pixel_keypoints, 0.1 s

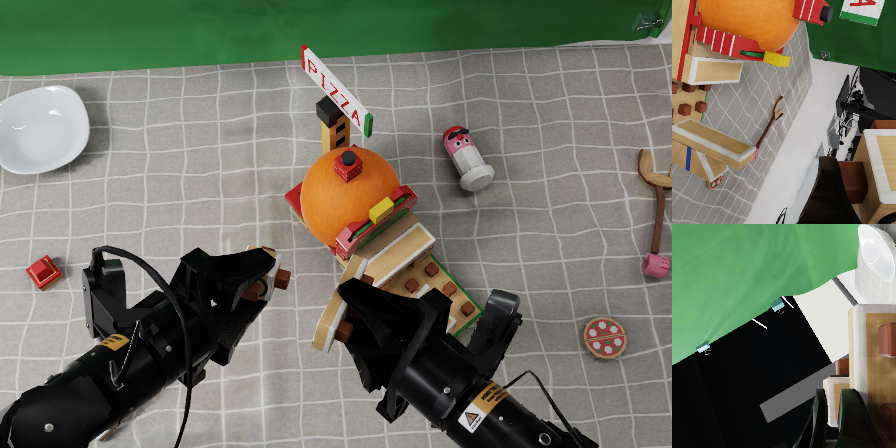R 14 72 683, -70 -56 44, -20 75 63, 31. L -73 50 688, 62 -43 66, 16 -75 -65, 42. Camera 929, 0 -38 -92

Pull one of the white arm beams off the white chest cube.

R632774495526618502518663489 L306709496423580501417638487
